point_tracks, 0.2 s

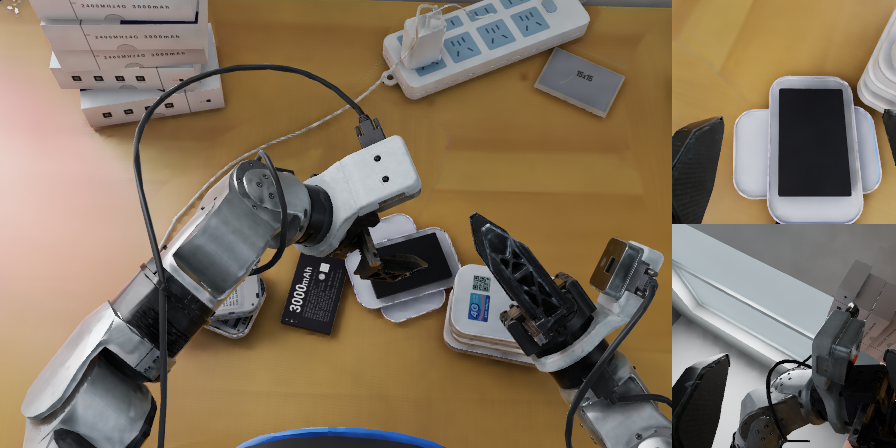R 112 5 610, -59 -80 -7, 2 -11 99, 72. L 57 4 738, 71 10 69, 30 85 -43, 72. Camera 739, 0 -43 -91
0: (579.1, 358.9, 0.619)
1: (497.9, 238.6, 0.564)
2: (478.0, 224.3, 0.656)
10: (300.4, 213.6, 0.655)
11: (417.2, 273.2, 0.718)
12: (383.3, 186.2, 0.758)

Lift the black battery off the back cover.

0: (586.2, 358.9, 0.618)
1: (504.6, 238.5, 0.564)
2: (485.0, 224.0, 0.656)
10: (306.1, 213.4, 0.657)
11: (421.4, 271.9, 0.721)
12: (388.4, 185.7, 0.759)
